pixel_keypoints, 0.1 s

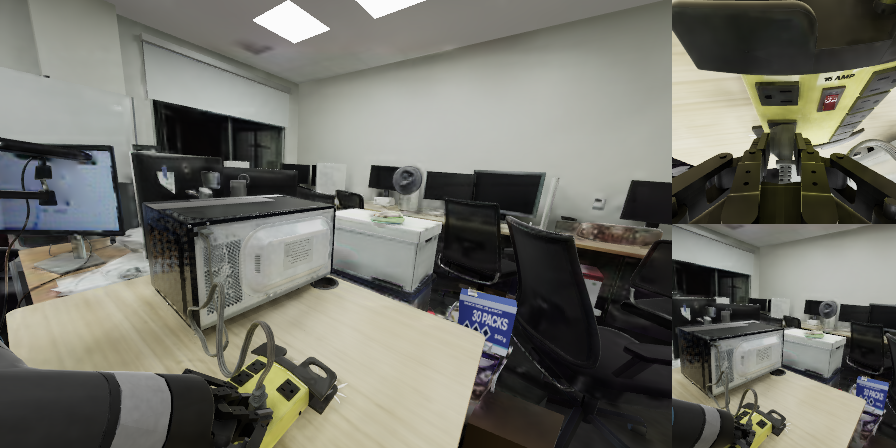R -106 238 316, 33 51 79, -79 -30 53, 21. Camera 376, 6 -97 -22

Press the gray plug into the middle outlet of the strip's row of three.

R336798500430803488404757511
